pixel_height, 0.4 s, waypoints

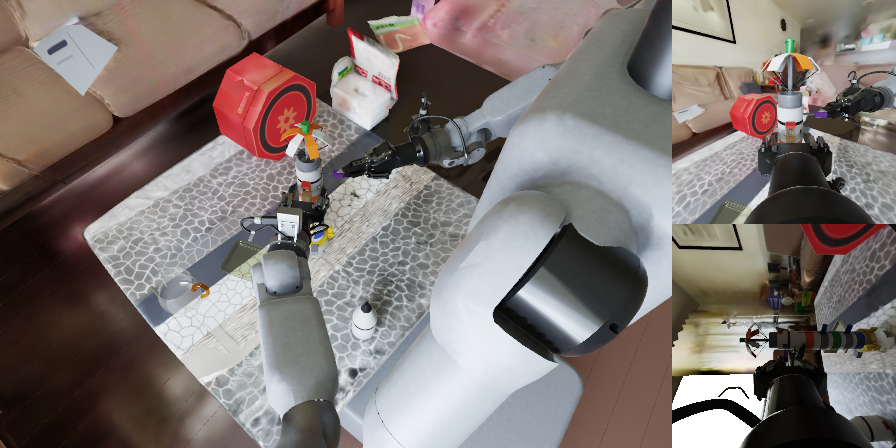R 14 696 628, -94 1 -35, 1 100 1, 10. L -55 747 634, 13 29 95, 99 0 -14, 56. Camera 992, 0 82 58, 100 0 0

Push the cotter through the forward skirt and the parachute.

R337171297500501501490 L311187243498500500459
